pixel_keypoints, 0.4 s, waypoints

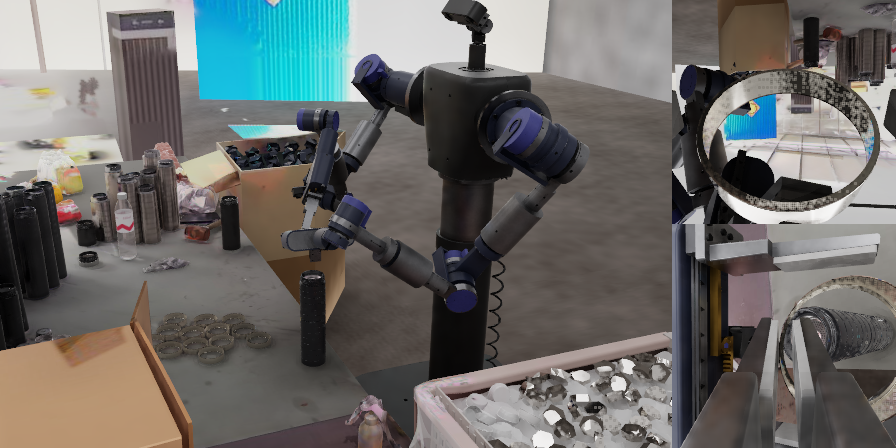R -74 4 1822, -22 90 -39, -20 35 91, 6. L -74 33 1844, -24 0 97, -97 9 -24, 89. Camera 974, 0 -94 -34

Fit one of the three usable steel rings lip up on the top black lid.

R481440500471501502470504498 L481521500453523501489517499
